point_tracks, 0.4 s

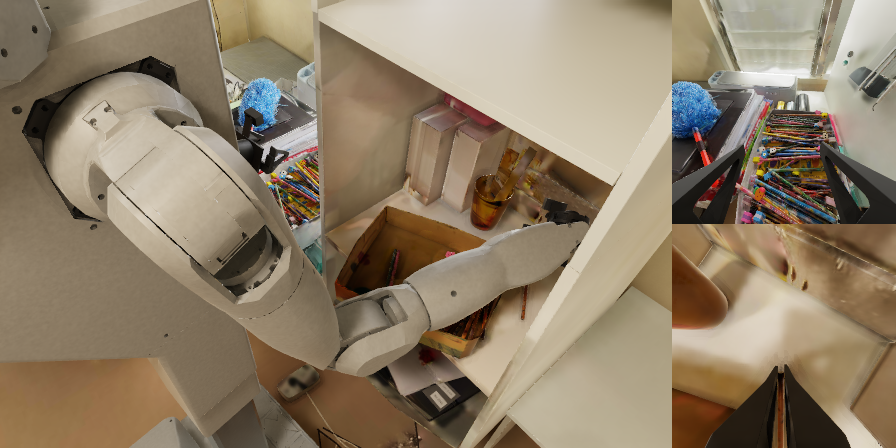R 443 64 1053, 10 23 97, 94 30 -17, 8. L -161 -197 1187, 64 -24 73, 72 53 -45, 89. Camera 1053, 0 -68 -73
0: (549.8, 242.4, 0.937)
1: (525.5, 250.5, 1.055)
2: (537.9, 254.3, 1.051)
10: (235.8, 152.8, 1.099)
11: (287.4, 156.9, 1.163)
12: (259.4, 137.4, 1.212)

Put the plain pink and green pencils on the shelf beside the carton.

0: (552.5, 242.7, 0.933)
1: (524.8, 249.3, 1.054)
2: (544.0, 255.0, 1.046)
